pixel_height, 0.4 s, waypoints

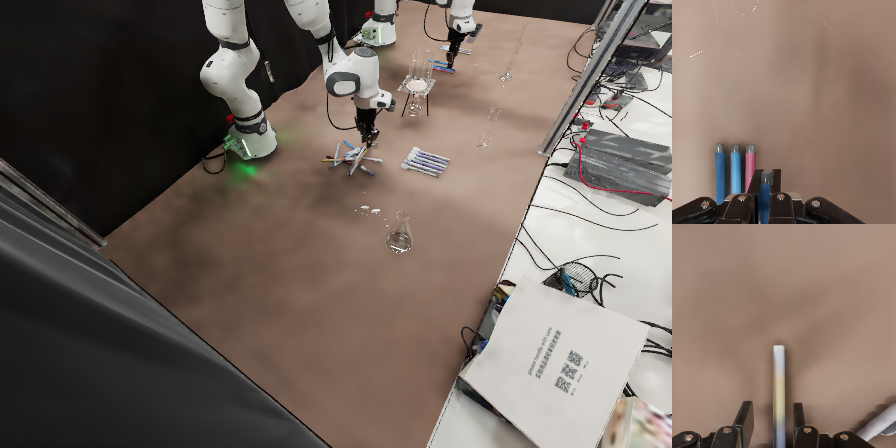R 58 808 991, 0 100 0, 51 0 -86, 31. L 496 791 1501, 1 100 -1, -53 -1 -85, 9. Camera 840, -7 81 59, 100 8 0

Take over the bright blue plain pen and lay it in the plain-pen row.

R368145018500500501501 L451070028502502501491
